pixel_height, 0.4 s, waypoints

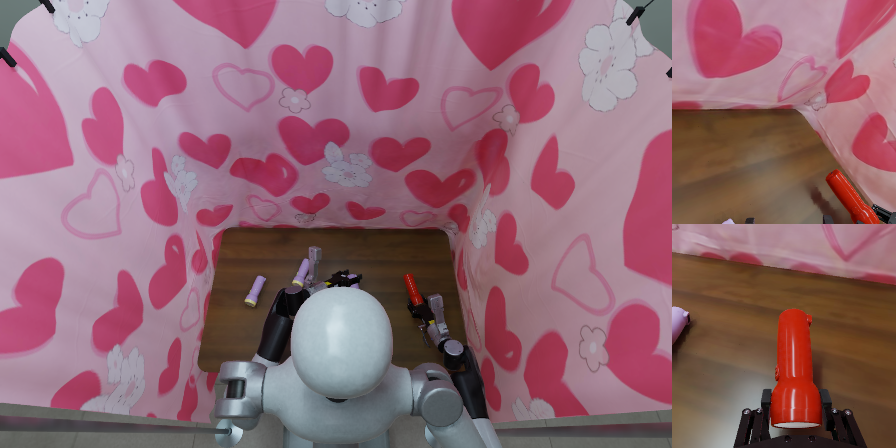R 309 1292 434, -25 45 86, 96 0 28, 45. L 65 1222 508, 76 39 53, 65 -58 -50, 65. Camera 1364, 0 86 51, 100 0 0

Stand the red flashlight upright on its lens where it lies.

R409294094531492511489 L365274164495503497499
